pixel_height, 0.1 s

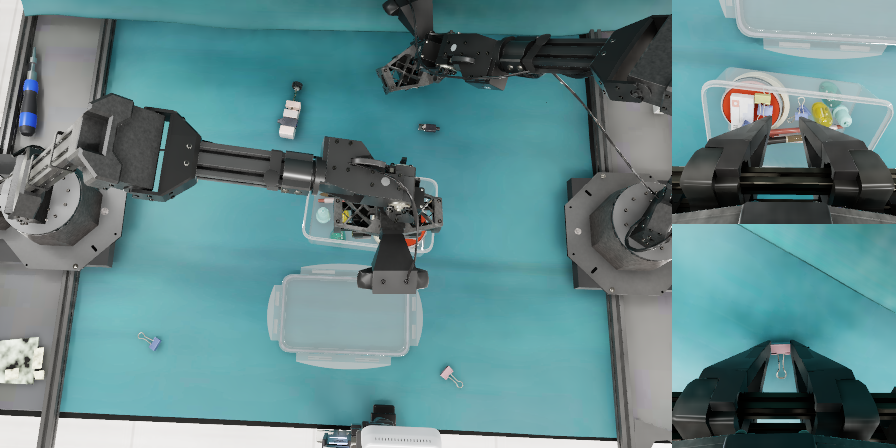R 129 955 523, -18 91 38, 90 0 44, 17. L 65 873 212, -4 100 1, -100 -4 -1, 27. Camera 969, 0 97 24, 100 0 0

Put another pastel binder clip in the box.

R411070012499500499483 L358240107500489498500
